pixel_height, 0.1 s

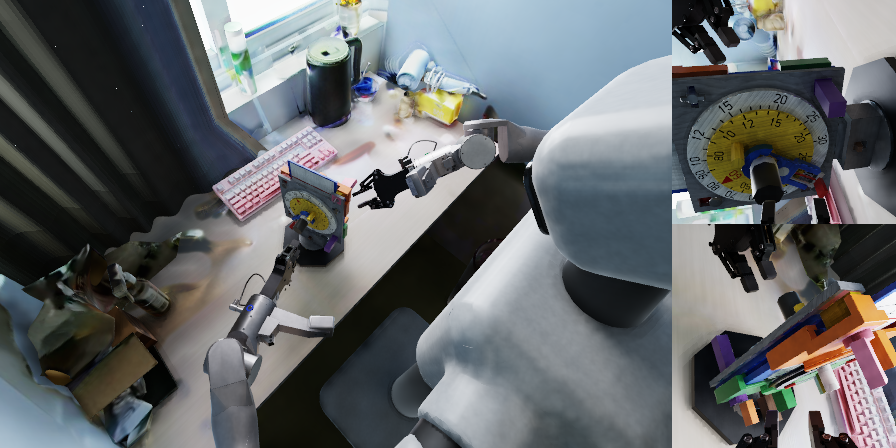R 58 633 452, -87 47 -15, -43 -58 69, 21. L -88 674 343, 34 18 92, -6 98 -17, 26. Camera 798, 0 85 52, 100 0 0

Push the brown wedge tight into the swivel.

R360199165500500500501 L296251121492496484499
